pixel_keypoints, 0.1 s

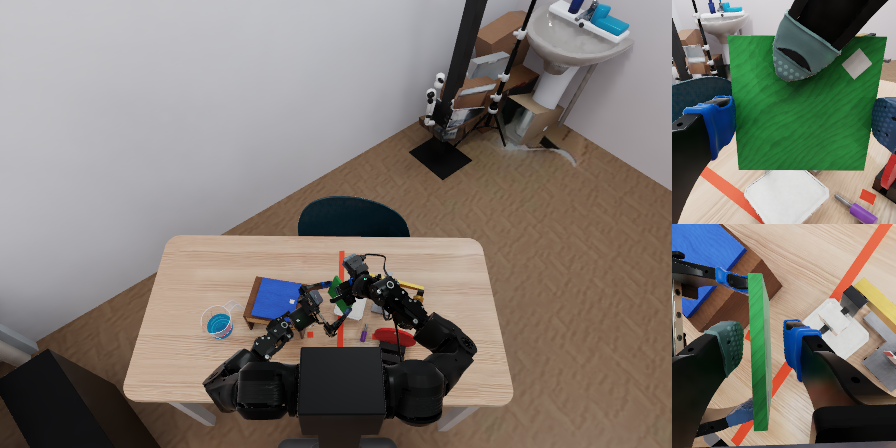R 20 177 1139, -51 11 85, 79 -33 52, 29. L 6 208 1156, 82 -47 32, 57 71 -41, 89. Camera 1279, -1 -57 -82

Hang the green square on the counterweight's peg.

R531596503498601501514588504 L466644500512629502492590498
